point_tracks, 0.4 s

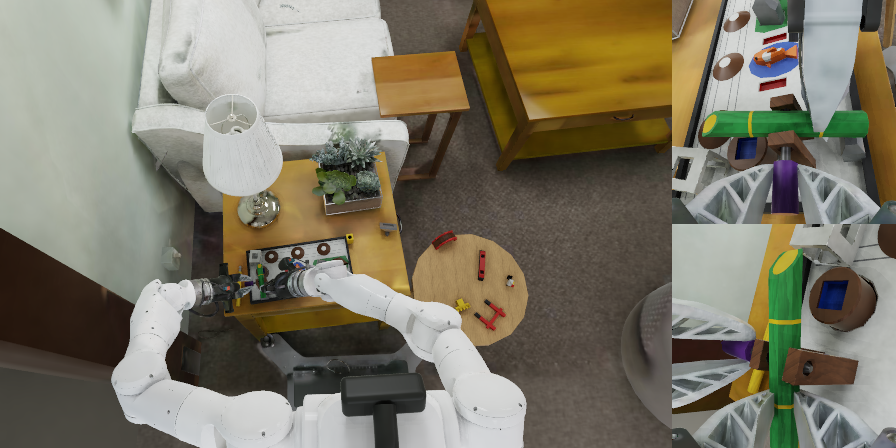R -223 208 1406, -73 18 66, 66 -1 75, 15. L -272 187 1405, 62 -3 78, 15 98 -8, 13. Camera 1433, -1 -40 -92
0: (290.3, 287.5, 1.327)
1: (260.1, 291.5, 1.393)
2: (269.0, 290.1, 1.419)
10: (216.8, 289.6, 1.312)
11: (249.5, 289.2, 1.404)
12: (248.0, 278.6, 1.407)

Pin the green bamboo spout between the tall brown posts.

0: (290.0, 287.3, 1.328)
1: (261.9, 291.0, 1.400)
2: (266.9, 290.2, 1.414)
10: (217.6, 289.5, 1.312)
11: (249.9, 287.0, 1.405)
12: (249.0, 280.6, 1.406)
